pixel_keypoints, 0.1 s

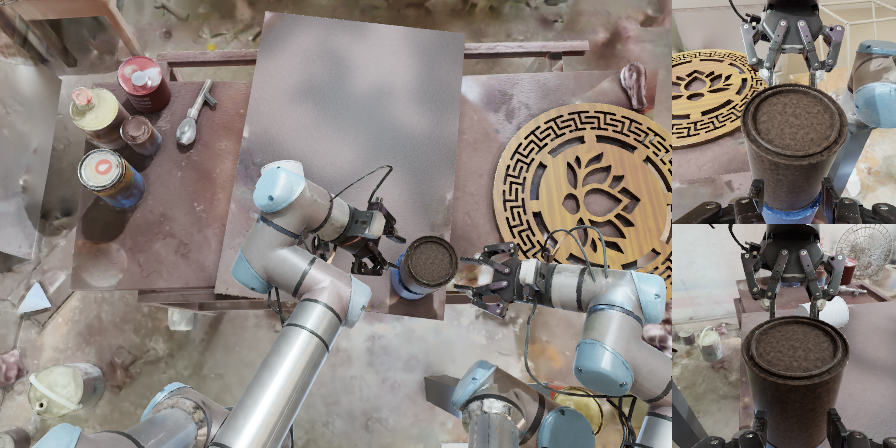R 248 97 919, -74 -5 67, 28 -93 24, 50. L 116 58 925, 69 37 63, -27 93 -24, 50. Camera 1171, 4 -24 -97

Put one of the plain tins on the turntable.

R684586511620602509627547510 L520513510555573508564519510
